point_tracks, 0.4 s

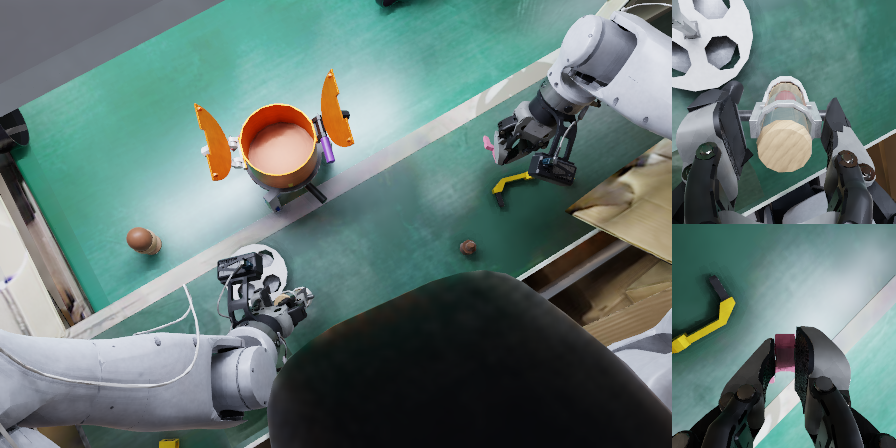R 299 -121 933, -35 53 77, -94 -25 -25, 13. L -84 127 894, 20 -31 93, 93 -24 -28, 51. Camera 1037, 0 -19 -98
0: (546.1, 110.2, 0.841)
1: (509.8, 159.6, 0.938)
2: (494.0, 154.4, 0.929)
10: (264.5, 332.8, 0.782)
11: (306.4, 293.8, 0.884)
12: (269.0, 302.0, 0.904)

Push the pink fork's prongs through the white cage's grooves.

0: (533.2, 119.8, 0.824)
1: (489.2, 173.4, 0.904)
2: (480.0, 168.7, 0.898)
10: (253.5, 333.1, 0.777)
11: (300.5, 292.9, 0.871)
12: (271.8, 293.1, 0.891)
